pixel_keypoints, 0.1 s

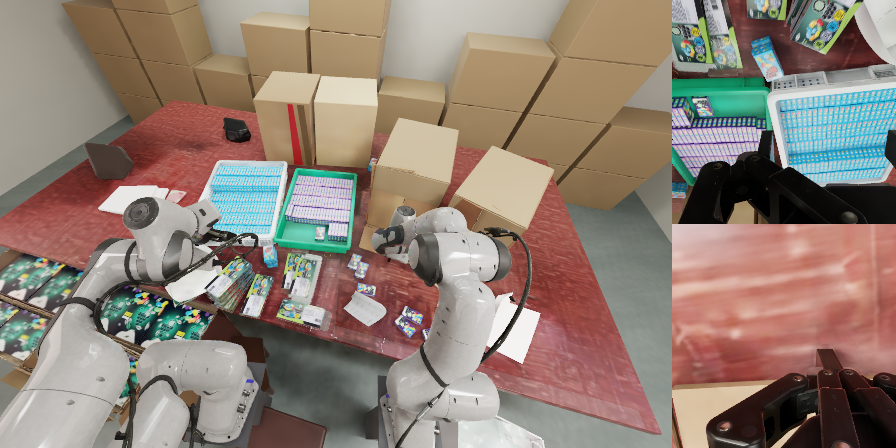R 258 169 1246, -3 64 77, -91 -34 25, 0. L -379 46 838, 0 20 98, -99 -12 3, 88. Camera 1078, 2 -64 -77

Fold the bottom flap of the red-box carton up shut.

R556533502552555503550553501 L365512500367518500401524500
